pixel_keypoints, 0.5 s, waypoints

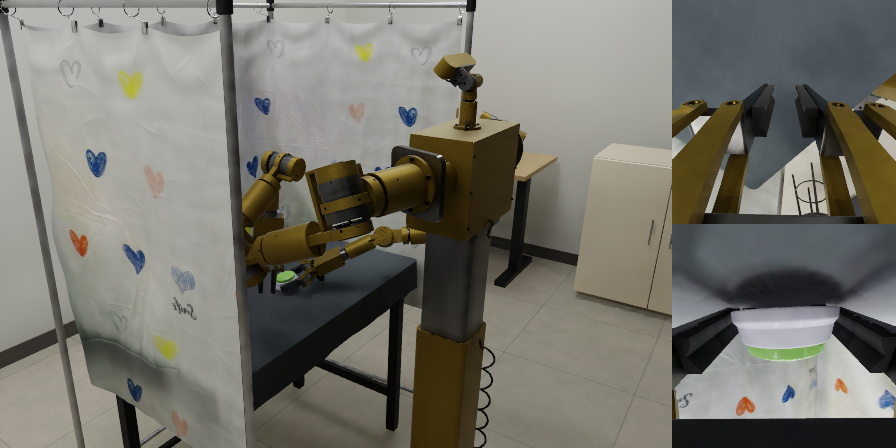R -181 198 1972, -90 43 12, 3 33 -94, 85. L -199 183 1701, -7 93 37, 100 4 9, 23. Camera 875, 0 -94 -34

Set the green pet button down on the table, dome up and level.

R479566500448579502446601498 L433538500441595500423594500
